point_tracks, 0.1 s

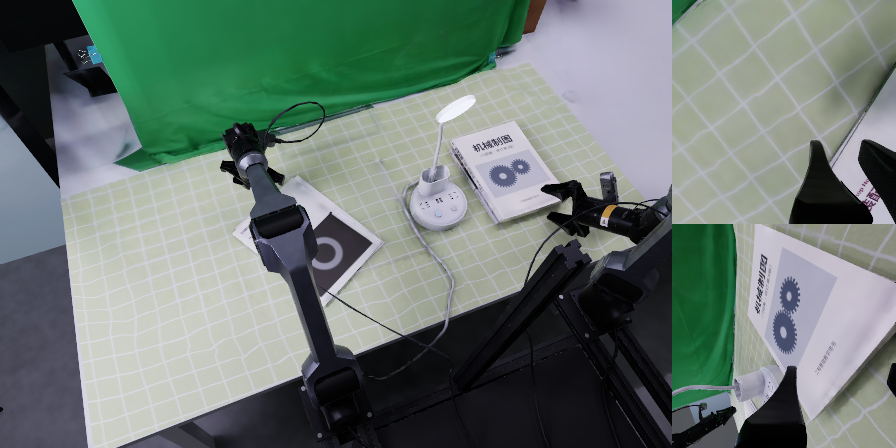R 501 -50 1178, -56 -26 78, 40 75 53, 77. L -187 -90 1201, 0 35 94, 97 23 -8, 34. Camera 1040, 0 -51 -86
0: (601.2, 215.5, 1.083)
1: (547.4, 186.3, 1.152)
2: (554.5, 218.3, 1.203)
10: (249.3, 162.5, 1.088)
11: (268.0, 188.5, 1.198)
12: (246.4, 183.3, 1.203)

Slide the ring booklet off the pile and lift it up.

0: (600.8, 215.7, 1.081)
1: (547.0, 186.1, 1.148)
2: (553.6, 218.0, 1.201)
10: (250.2, 167.0, 1.105)
11: (272.2, 191.0, 1.214)
12: (251.2, 188.1, 1.220)
